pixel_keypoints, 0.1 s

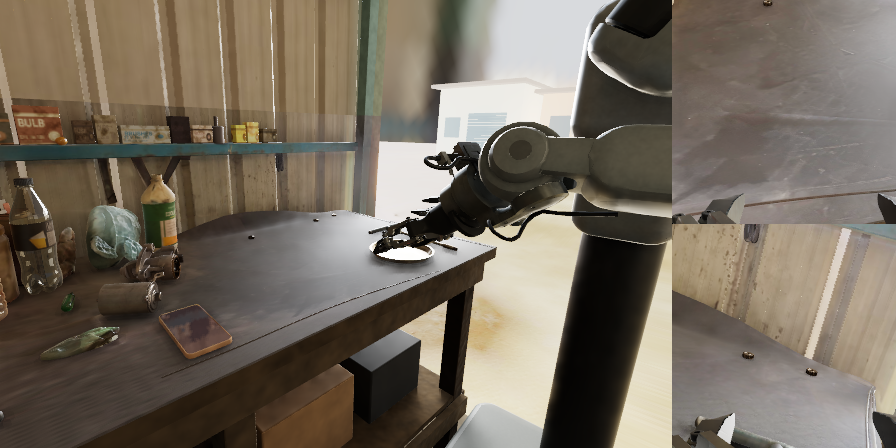R 280 -60 1204, -77 -1 63, 56 -46 69, 89. L 109 45 657, -42 39 82, 86 -10 50, 89. Camera 355, 1 -97 -26

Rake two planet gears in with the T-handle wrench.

R615490473573499481590485482
